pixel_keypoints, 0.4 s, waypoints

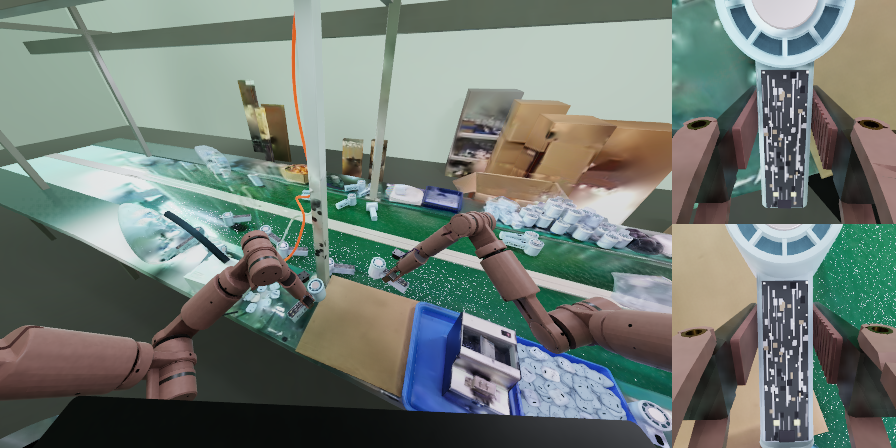R 186 182 767, -34 54 77, 64 -46 61, 31. L -95 247 695, 22 63 74, 75 39 -54, 31. Base. Camera 707, -1 -81 -59

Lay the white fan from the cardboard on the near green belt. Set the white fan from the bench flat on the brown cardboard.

R576555520554577536557573509 L463594506478621515474615492 B500500500
